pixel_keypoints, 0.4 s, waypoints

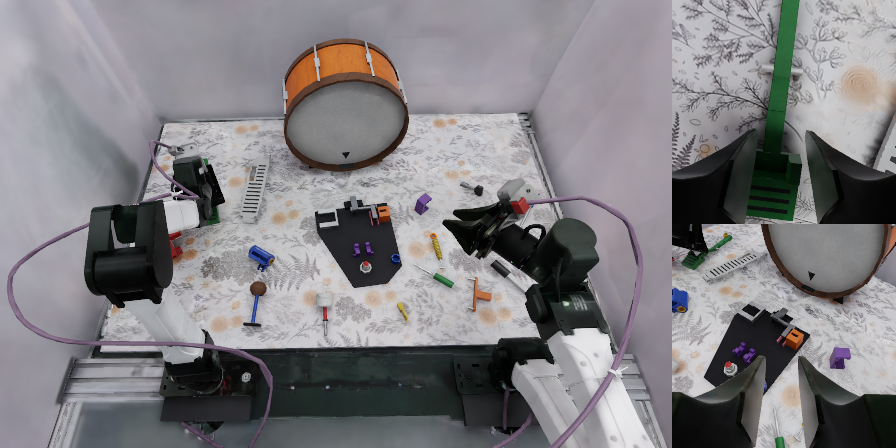R 223 -12 706, -67 -59 45, 73 -60 33, 25. L -343 -78 995, -27 -35 90, 94 -31 16, 40. Camera 853, -2 -51 -86

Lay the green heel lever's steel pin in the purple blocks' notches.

R674550500611500501625481499 L367475519382449517360457518
